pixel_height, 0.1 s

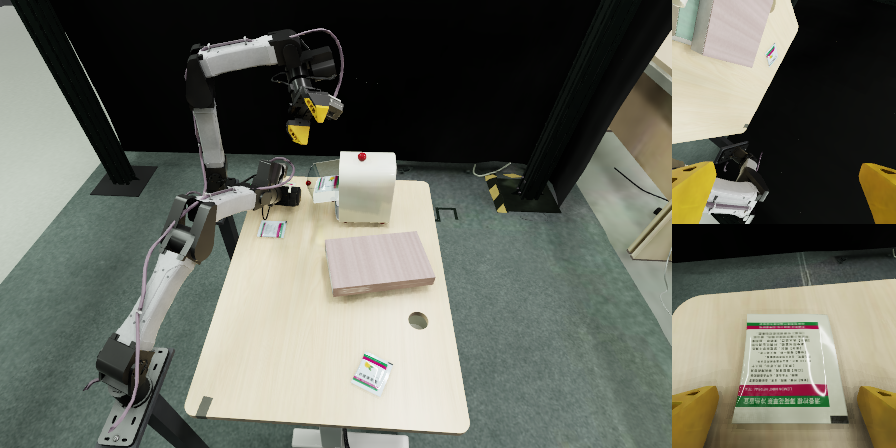R -189 824 942, 12 63 77, 99 0 -16, 92. L -63 502 811, 23 46 -86, 46 -83 -32, 94. Camera 836, 0 72 70, 100 0 0

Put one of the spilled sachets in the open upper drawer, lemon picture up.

R281194009499499501494 L311130334500500500500
